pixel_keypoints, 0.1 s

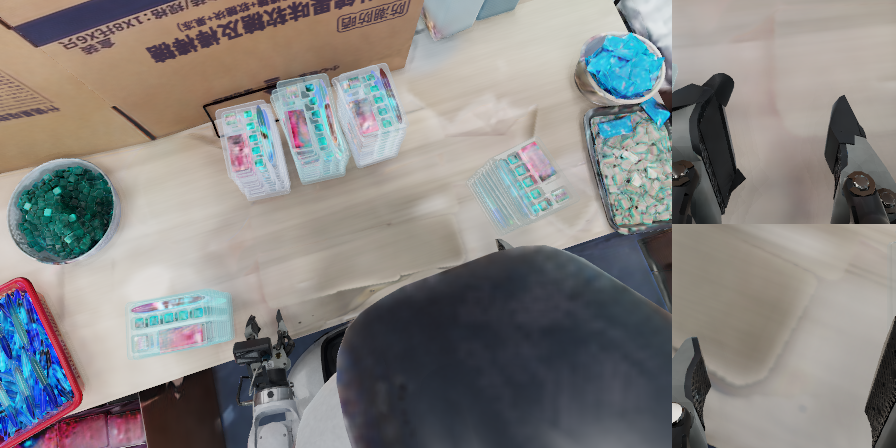R 311 65 957, -55 -68 48, 77 -64 -3, 80. L -146 199 949, -17 -86 49, 98 -18 3, 42. Camera 1024, 0 -19 -98

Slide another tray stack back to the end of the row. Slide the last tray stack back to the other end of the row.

R720614499655580506692527492 L420766490429674491405681492
